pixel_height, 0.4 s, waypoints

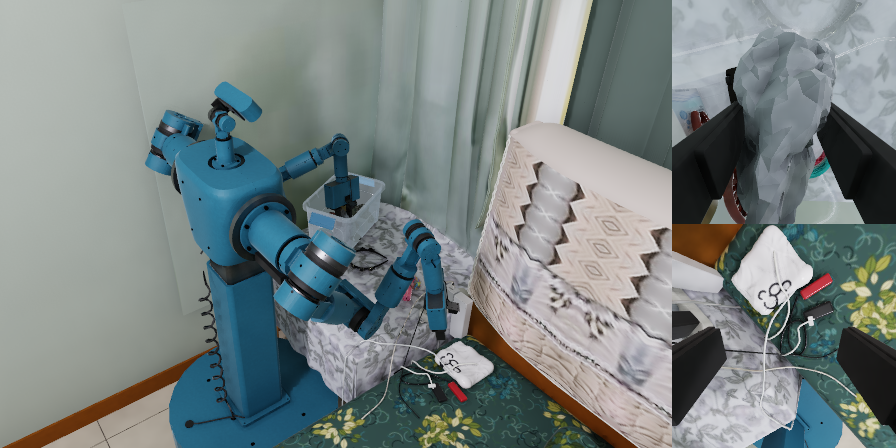R 286 1145 1185, 21 97 14, -10 16 -98, 72. L 30 1216 1801, 6 98 -21, -70 -10 -71, 44. Camera 1314, 0 56 83, 100 0 0

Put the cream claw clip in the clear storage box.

R440324169500500500500 L344221094499501501524
